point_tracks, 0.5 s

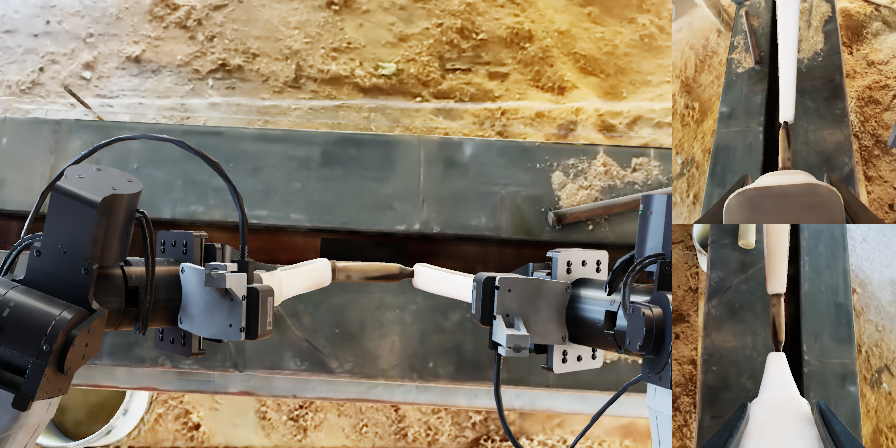R 158 69 781, -57 -6 82, 4 -100 -4, 31. L -68 58 754, 77 2 63, -2 100 -1, 35. Camera 1065, 0 -32 -95
0: (613.6, 316.5, 0.682)
1: (504.4, 324.6, 0.782)
2: (506.8, 270.7, 0.779)
10: (137.7, 293.4, 0.678)
11: (260.1, 319.4, 0.754)
12: (261.2, 258.3, 0.754)

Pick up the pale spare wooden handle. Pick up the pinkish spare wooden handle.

0: (609.0, 368.2, 0.690)
1: (493.7, 364.0, 0.783)
2: (496.1, 322.2, 0.781)
10: (143.3, 339.9, 0.685)
11: (266.3, 358.0, 0.757)
12: (268.3, 309.0, 0.757)
